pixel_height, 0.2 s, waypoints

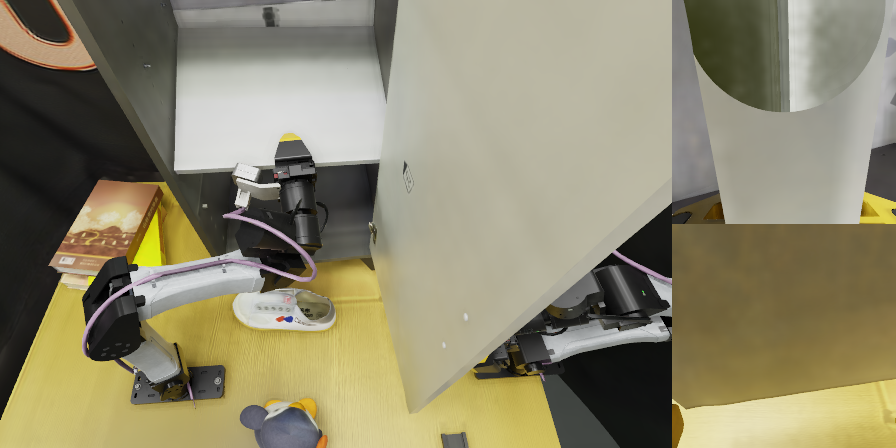R 193 643 212, -88 47 -1, -2 -1 100, 93. L -87 472 476, -16 -27 95, 11 -96 -26, 16. Camera 927, -1 84 55, 100 2 0

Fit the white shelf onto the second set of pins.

R456326285500500500501 L290146445500502499484
